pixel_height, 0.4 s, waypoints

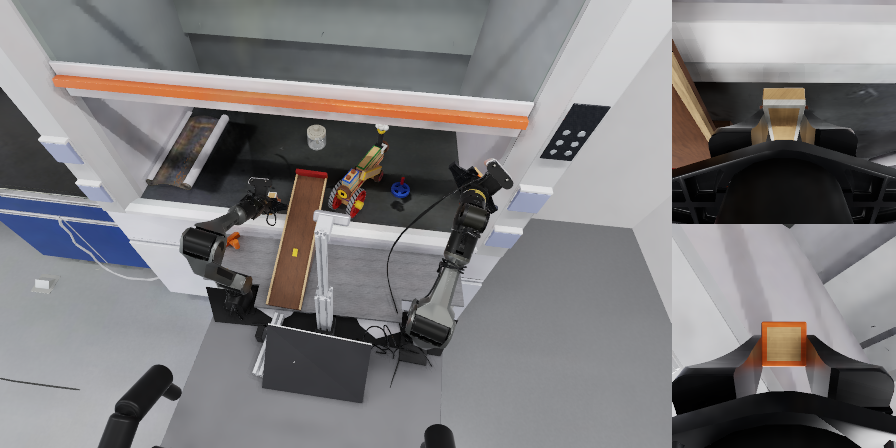R 371 719 667, 33 34 88, -71 -53 47, 31. L -237 1060 839, 8 76 65, -99 0 12, 31. Camera 1108, 1 82 58, 100 -1 0

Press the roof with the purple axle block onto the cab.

R475176389499499501485 L269202060500501500485
